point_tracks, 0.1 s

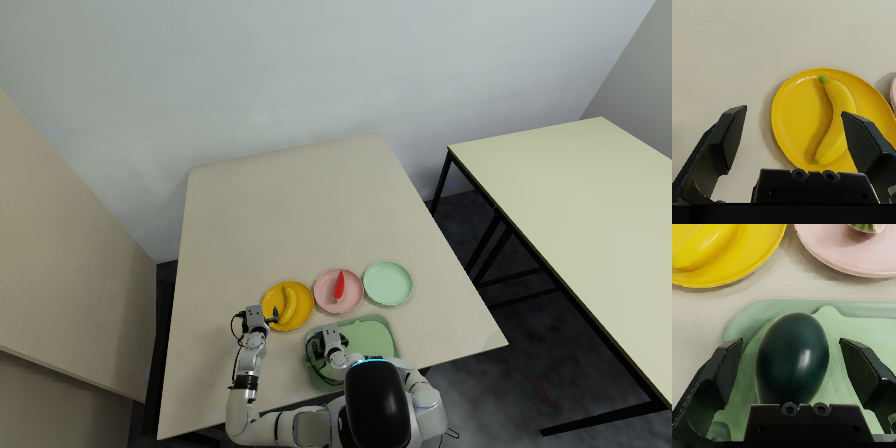R -32 395 1033, -27 -12 96, 95 -18 25, 82. L -253 296 1027, -12 -39 91, 99 -13 8, 81. Camera 1091, -3 -65 -76
0: (336.0, 357.7, 0.919)
1: (312.3, 342.9, 1.021)
2: (340.6, 334.8, 1.046)
10: (258.2, 336.4, 0.917)
11: (276.9, 308.3, 1.030)
12: (247.3, 312.9, 1.023)

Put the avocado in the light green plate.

0: (335.8, 358.4, 0.920)
1: (312.1, 343.7, 1.022)
2: (340.4, 335.5, 1.047)
10: (258.2, 336.4, 0.917)
11: (277.1, 308.3, 1.030)
12: (247.2, 312.9, 1.023)
